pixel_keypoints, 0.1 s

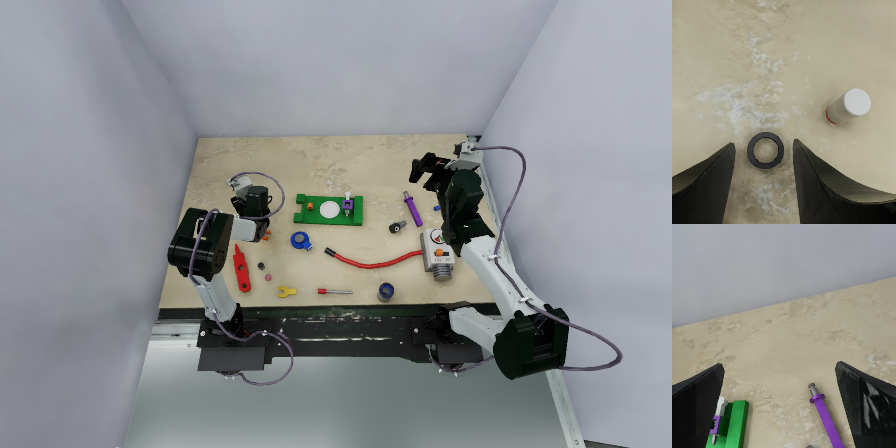R 257 -161 851, -3 -84 55, 96 12 24, 88. L -296 -58 1101, -43 -43 79, 86 -46 21, 45. Camera 966, -1 -48 -88

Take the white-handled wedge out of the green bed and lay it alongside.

R591451517564400530599411528 L417489459421460465401472463
